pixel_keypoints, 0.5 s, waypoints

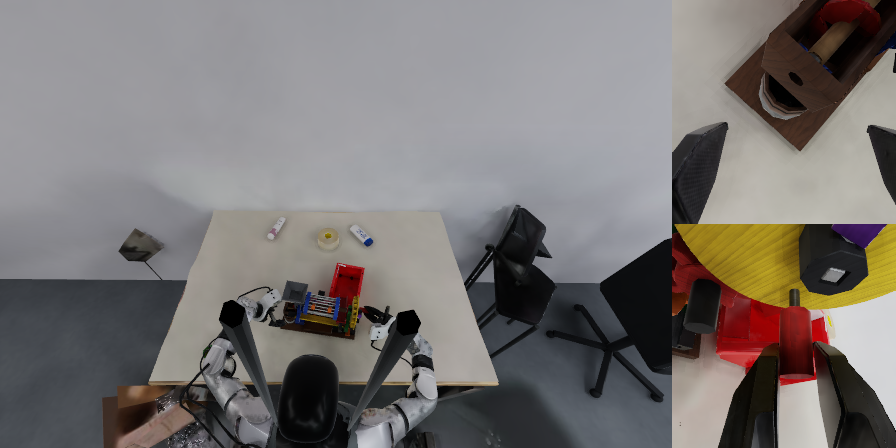R 112 312 985, -73 -34 59, 16 -93 -33, 16. L -208 333 1007, 52 39 76, 53 55 -64, 81. Camera 1061, 1 -65 -76

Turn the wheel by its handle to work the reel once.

R558663497529639495531632501 L420627500451653496438617503
